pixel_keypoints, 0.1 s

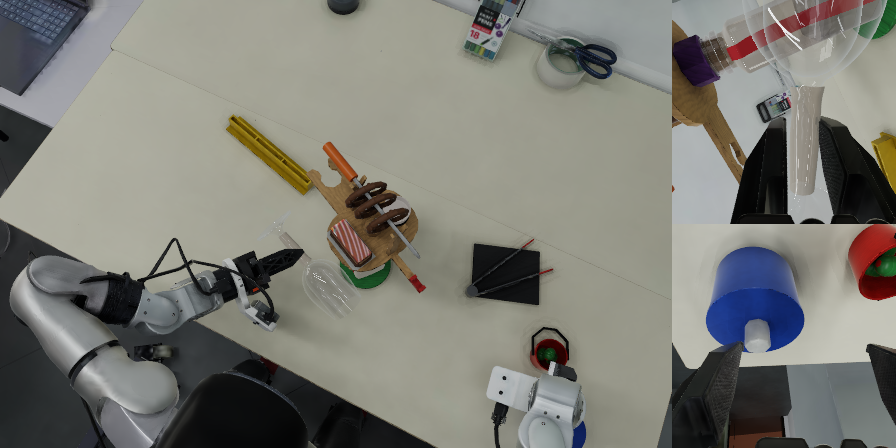R 326 263 793, 40 30 87, 31 -93 18, 73. L -64 48 849, 84 -36 40, -38 14 91, 16. Camera 940, 0 -32 -95

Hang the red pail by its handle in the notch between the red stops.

R732756497712800508741711499 L383563493451516488457517505
